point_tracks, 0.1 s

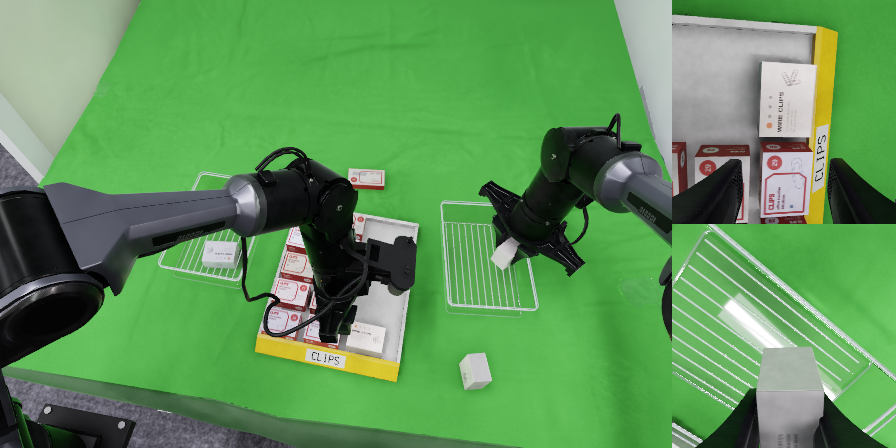R 264 39 680, 0 51 86, 60 69 -41, 24. L 16 120 626, 16 67 72, -17 74 -65, 44. Camera 689, 0 -52 -85
0: (543.7, 206.0, 0.577)
1: (500.9, 239.5, 0.689)
2: (523.2, 260.5, 0.671)
10: (333.9, 256.6, 0.540)
11: (344.2, 331.3, 0.605)
12: (351.1, 291.5, 0.647)

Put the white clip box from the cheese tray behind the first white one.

0: (535.0, 208.7, 0.572)
1: (488.6, 247.1, 0.678)
2: (508.8, 259.4, 0.669)
10: (323.5, 242.7, 0.534)
11: (342.3, 323.5, 0.591)
12: (350.3, 285.1, 0.635)
